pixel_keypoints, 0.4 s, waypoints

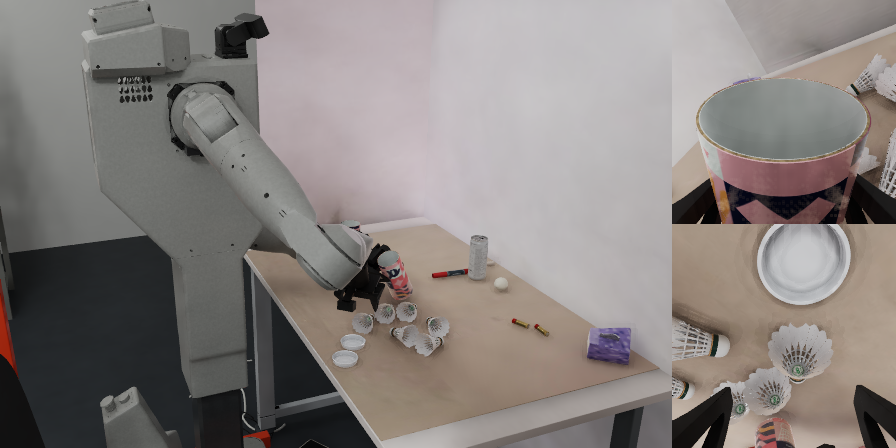R 69 217 1853, 13 78 61, -92 -13 36, 75. L 169 139 2042, 72 29 -64, -64 65 -42, 68. Camera 941, 0 -94 -34

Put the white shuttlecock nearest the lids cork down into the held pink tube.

R521578506543631505508621507 L528551499549584499565557496
